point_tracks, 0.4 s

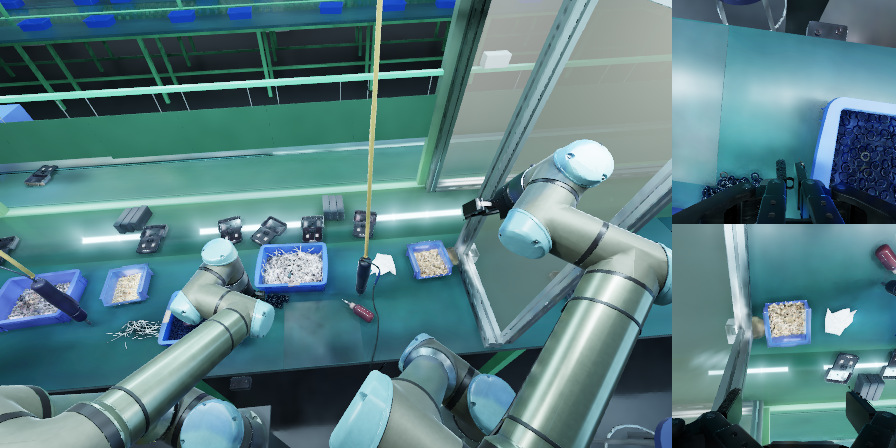R 370 -22 772, -5 23 97, -100 3 -5, 88. L -272 272 965, 3 66 75, -98 16 -10, 10. Camera 999, -3 -66 -75
0: (511.8, 200.7, 0.656)
1: (503.7, 214.6, 0.775)
2: (462.2, 215.9, 0.769)
10: (239.5, 291.2, 0.876)
11: (244.8, 311.1, 0.964)
12: (254.2, 309.4, 0.967)

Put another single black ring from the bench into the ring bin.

10: (202.8, 301.1, 0.864)
11: (213.1, 320.4, 0.952)
12: (219.8, 318.5, 0.956)
